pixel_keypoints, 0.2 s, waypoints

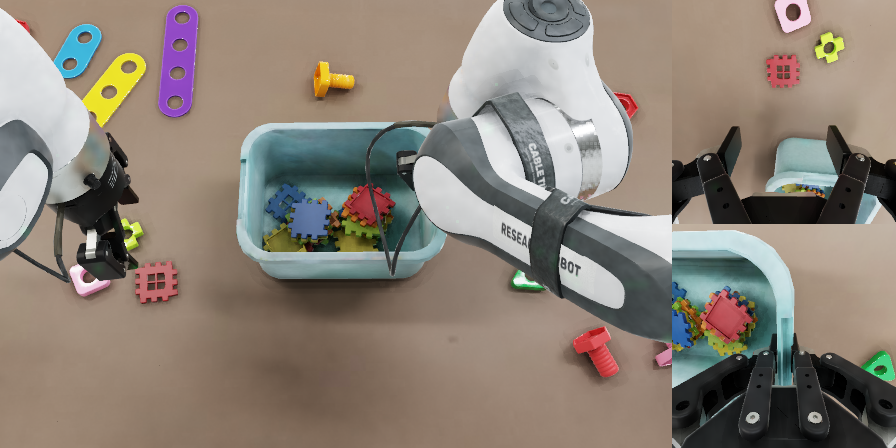R 125 -38 833, -12 38 92, 99 4 12, 14. L -231 10 734, 6 39 92, -10 -91 40, 77. Camera 856, 1 -38 -93

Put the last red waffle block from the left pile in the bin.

R626386500590454501606456499 L238447498286454499284579498
